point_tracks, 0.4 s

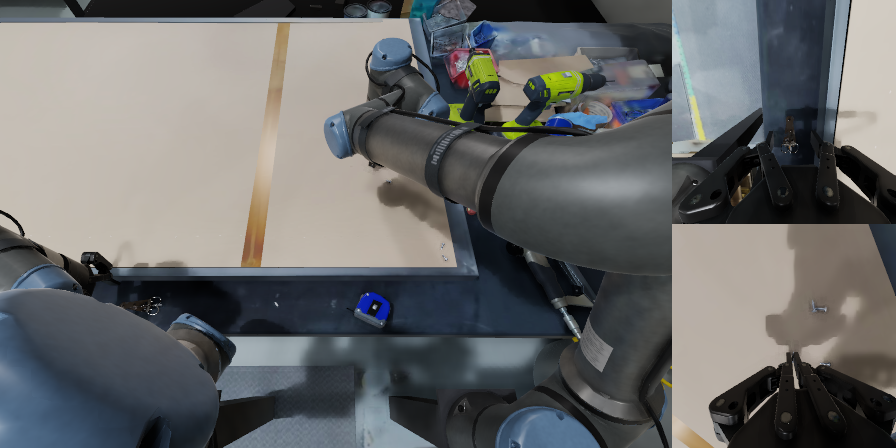R 103 -170 841, 0 47 88, 83 49 -26, 6. L -489 160 661, -1 46 89, -1 -89 46, 60. Camera 692, 1 -46 -89
0: (379.0, 129.5, 0.735)
1: (369.5, 160.0, 0.844)
2: (377.8, 164.2, 0.837)
10: (65.9, 281.6, 0.554)
11: (114.9, 280.1, 0.679)
12: (102.4, 317.2, 0.642)

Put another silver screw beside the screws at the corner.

0: (379.1, 128.3, 0.732)
1: (370.4, 159.4, 0.841)
2: (376.7, 162.6, 0.836)
10: (65.9, 281.6, 0.555)
11: (115.0, 280.1, 0.679)
12: (102.4, 317.2, 0.642)
